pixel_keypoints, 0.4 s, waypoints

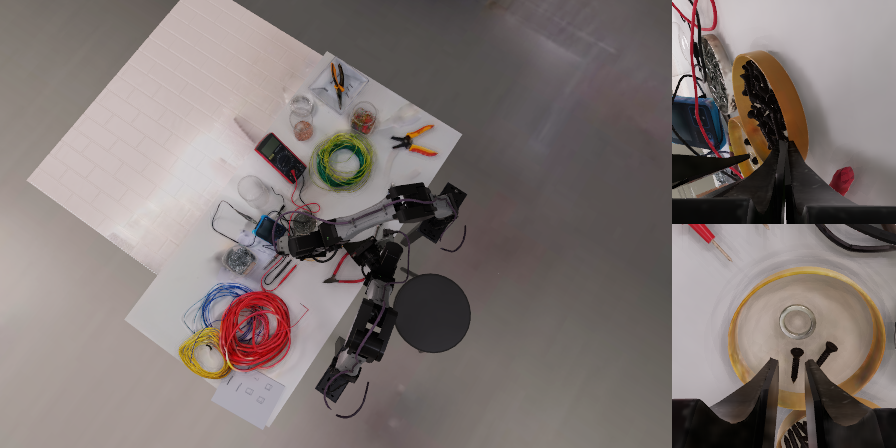R -78 88 1329, -41 23 88, -14 -97 19, 15. L 37 70 1337, -50 -59 63, 40 49 77, 0. Camera 1351, 0 -18 -98

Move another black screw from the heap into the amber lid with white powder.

R491528484476547482475528484 L530566501512534501510530501
